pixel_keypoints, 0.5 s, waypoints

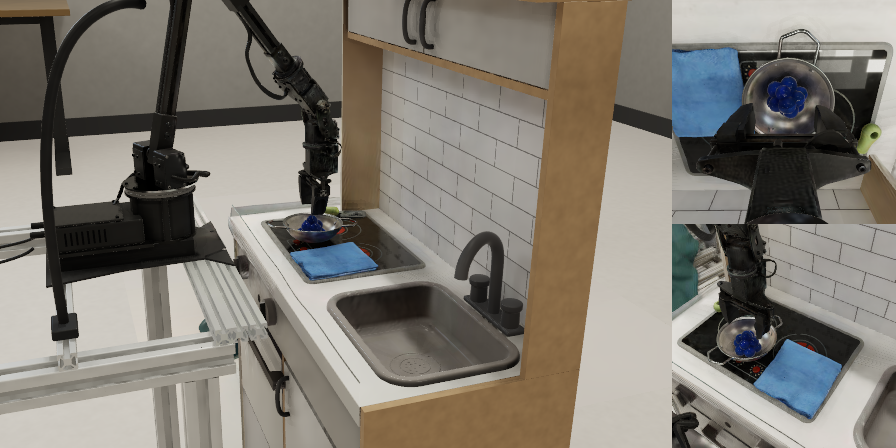R -36 -35 1232, -1 94 35, -33 -33 89, 56. Camera 513, 1 -94 -34

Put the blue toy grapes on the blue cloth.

R477386510485505509470482512
